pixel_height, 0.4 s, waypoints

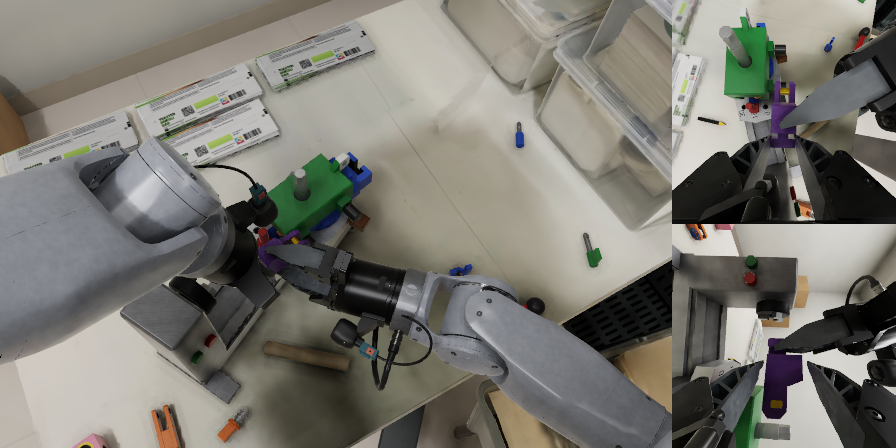R -71 634 276, -94 1 33, -1 -100 -2, 54. L -100 639 262, 20 96 20, 67 1 -74, 28. Camera 809, 0 89 46, 100 0 0

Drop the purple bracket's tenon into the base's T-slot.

R277261173500502500446 L254273170500500500472
